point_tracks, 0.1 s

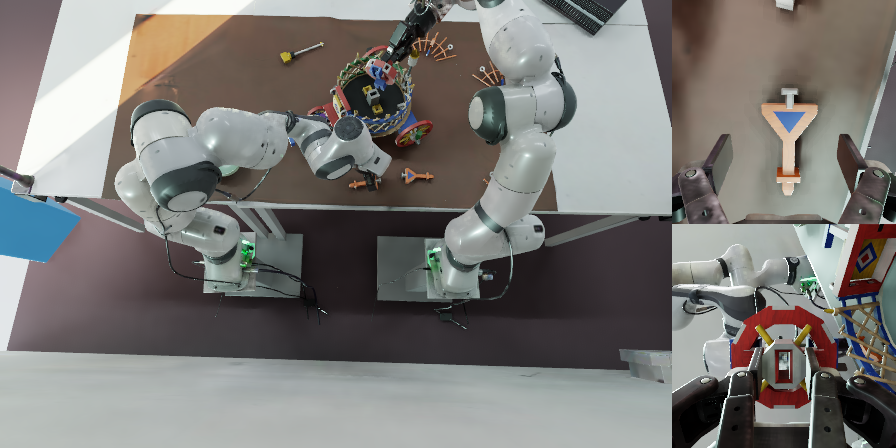R 146 -468 993, -65 74 15, 28 6 96, 35. L 117 -164 1161, 25 20 95, 18 95 -25, 80. Camera 1142, 0 -25 -97
0: (415.5, 27.3, 0.975)
1: (385.4, 56.8, 0.966)
2: (388.1, 66.4, 1.019)
10: (364.6, 162.2, 1.048)
11: (373.8, 189.1, 1.149)
12: (367.6, 161.8, 1.174)

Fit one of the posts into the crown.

0: (415.5, 27.4, 0.975)
1: (386.3, 60.0, 0.983)
2: (387.3, 63.6, 1.002)
10: (366.7, 163.6, 1.053)
11: (375.9, 190.5, 1.154)
12: (370.4, 163.1, 1.179)
